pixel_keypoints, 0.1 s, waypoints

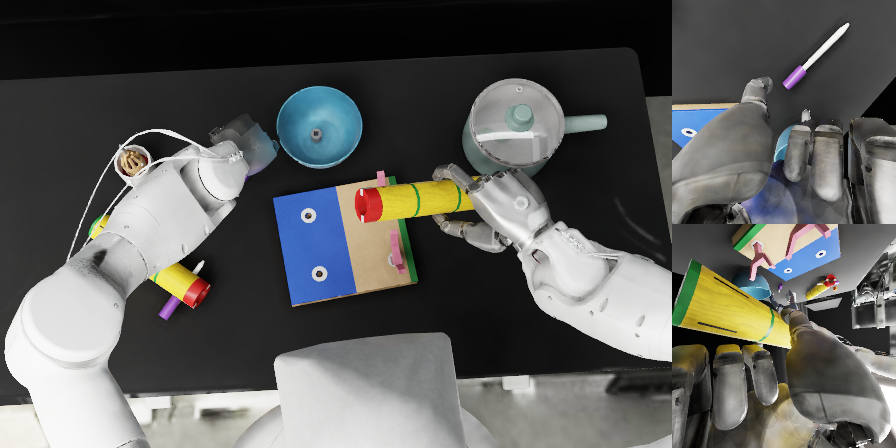R 159 -39 1134, -60 -15 79, 2 98 21, 45, tips -59 -64 200, -56 -121 200, -30 -76 98, -10 -80 92, 9 -86 81. L -157 -98 1301, -28 9 96, 50 -84 23, 69, tips -54 58 197, -54 138 197, -25 80 96, -5 82 91, 13 87 82. Camera 1283, 0 -26 -96

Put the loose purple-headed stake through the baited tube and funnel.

R668478499606433500606489498i500500500 L420395505416396502400433508t504510499i505489499m500500500
